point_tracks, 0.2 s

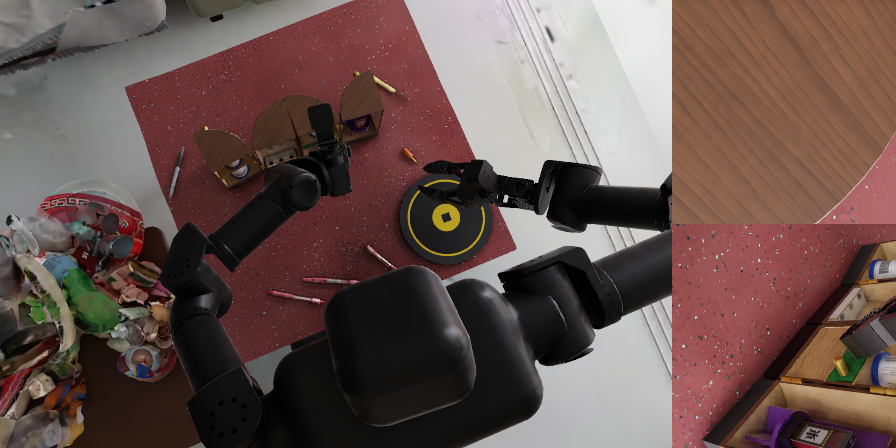R 208 -103 1230, -78 -17 60, 30 -94 13, 39. L -27 -183 1269, -10 -33 94, 98 -22 2, 0. Camera 1349, 0 -13 -99
0: (474.7, 186.1, 1.158)
1: (422.5, 191.5, 1.227)
2: (429.7, 167.6, 1.234)
10: (329.0, 158.1, 1.157)
11: (328.8, 146.4, 1.270)
12: (320.6, 148.2, 1.269)

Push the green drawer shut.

0: (474.7, 186.1, 1.158)
1: (422.5, 191.4, 1.227)
2: (429.7, 167.6, 1.234)
10: (328.9, 157.5, 1.155)
11: (328.8, 145.6, 1.267)
12: (320.6, 147.4, 1.267)
